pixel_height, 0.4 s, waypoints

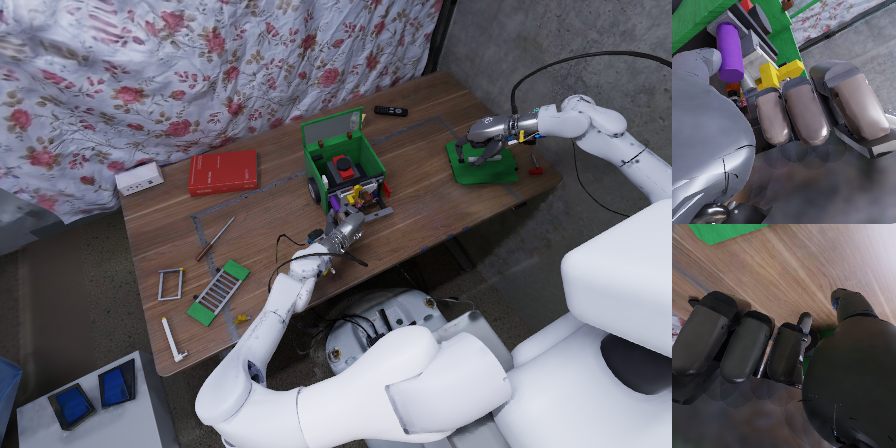R 402 772 686, 0 100 0, 61 0 -80, 29, tips -63 -142 232, -62 -181 230, -25 -142 141, -5 -144 132, 11 -151 128. L 1 849 556, -36 17 92, 91 -17 38, 18, tips -66 151 214, -70 182 219, -35 149 126, -22 154 116, -3 163 109. Camera 963, 0 86 51, 100 0 0

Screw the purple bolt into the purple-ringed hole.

R468160191500500500502t500500500l500500500 L338208118483500543482
